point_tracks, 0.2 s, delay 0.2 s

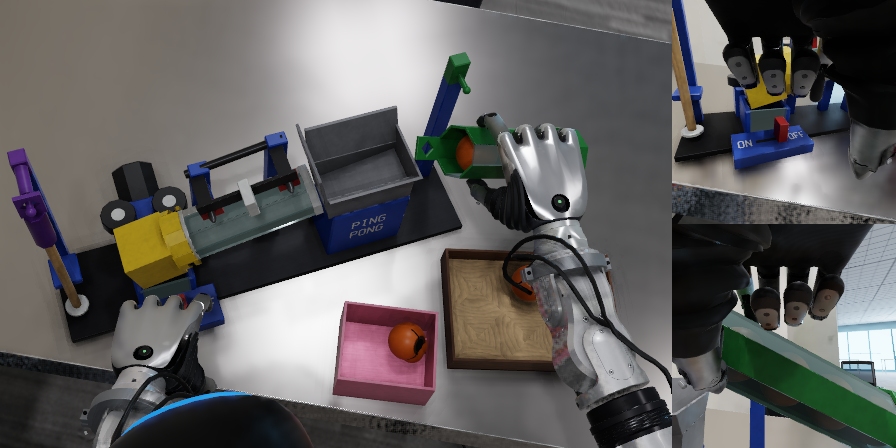R 141 -64 805, -61 -21 76, -11 98 18, 46, tips 8 -73 140, 8 -138 138, 15 -88 86, 26 -93 78, 38 -100 70. L -132 122 811, 32 34 89, -9 -92 38, 64, tips -2 65 132, -2 151 131, 11 95 81, 26 99 78, 41 103 69. Camera 865, 9 -46 -89
0: (590.6, 177.7, 0.714)
1: (489.2, 121.6, 0.799)
2: (479.3, 190.6, 0.811)
3: (0.008, -0.073, 0.140)
4: (0.008, -0.138, 0.138)
5: (0.015, -0.088, 0.086)
6: (0.026, -0.093, 0.078)
7: (0.038, -0.100, 0.070)
10: (131.1, 321.7, 0.705)
11: (197.2, 309.0, 0.827)
12: (199.3, 394.7, 0.795)
13: (-0.002, 0.065, 0.132)
14: (-0.002, 0.151, 0.131)
15: (0.011, 0.095, 0.081)
16: (0.026, 0.099, 0.078)
17: (0.041, 0.103, 0.069)

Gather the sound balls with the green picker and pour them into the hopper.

0: (525.6, 168.3, 0.705)
1: (459.6, 134.5, 0.811)
2: (459.3, 155.1, 0.817)
3: (0.007, -0.073, 0.140)
4: (0.008, -0.137, 0.137)
10: (131.2, 321.7, 0.705)
11: (197.2, 307.7, 0.827)
12: (199.4, 395.7, 0.795)
13: (-0.002, 0.066, 0.132)
